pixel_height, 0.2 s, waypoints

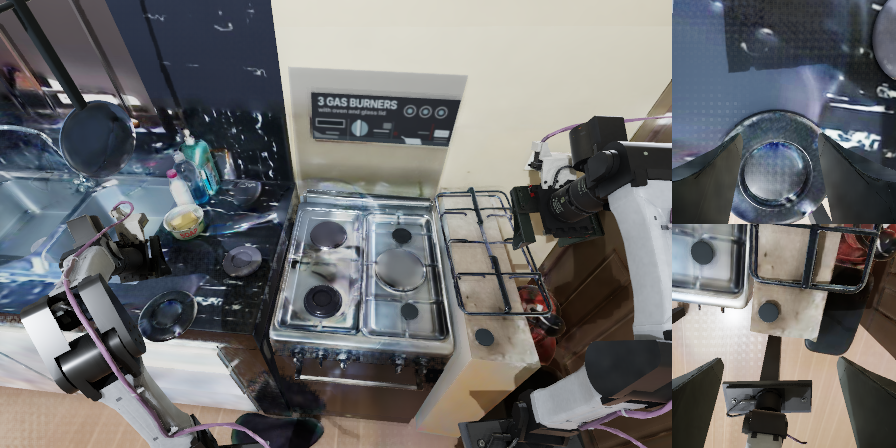R 373 515 418, -3 90 43, 100 1 6, 87. L -480 713 502, 6 75 65, 99 -13 5, 56. Camera 821, -2 74 68, 100 3 0

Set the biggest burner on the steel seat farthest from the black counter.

R539241306 L149291103518470456499
